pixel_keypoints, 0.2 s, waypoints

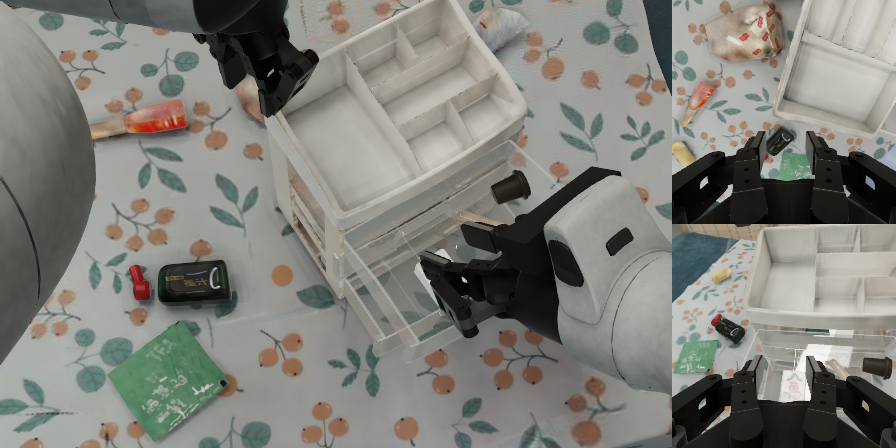R 102 23 699, -51 -19 84, 78 -52 35, 40. L -70 -118 700, 0 43 90, 75 59 -29, 36. Camera 876, 0 -41 -91

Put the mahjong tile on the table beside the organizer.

R683580507566540513622492508 L366180482420349485361301484
